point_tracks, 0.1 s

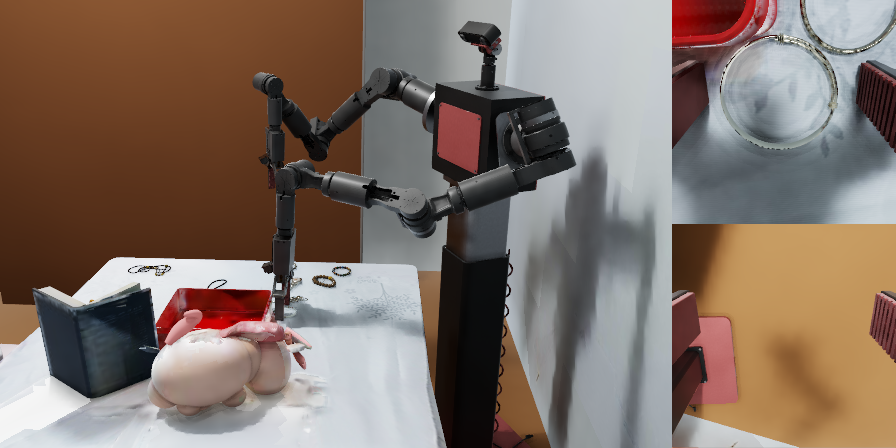R -202 -103 2359, -2 93 37, -34 -35 87, 86. L -140 227 1835, -5 94 35, 11 -34 93, 77. Camera 847, 0 -94 -34
0: (275.3, 158.7, 2.315)
1: (279.9, 198.2, 2.313)
2: (271.7, 188.4, 2.405)
10: (283.7, 269.0, 1.794)
11: (285.7, 302.8, 1.881)
12: (279.0, 319.7, 1.790)

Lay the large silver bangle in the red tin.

0: (275.4, 158.7, 2.315)
1: (280.0, 198.3, 2.313)
2: (271.8, 188.4, 2.405)
10: (284.9, 267.7, 1.791)
11: (286.4, 302.8, 1.871)
12: (280.7, 317.2, 1.794)
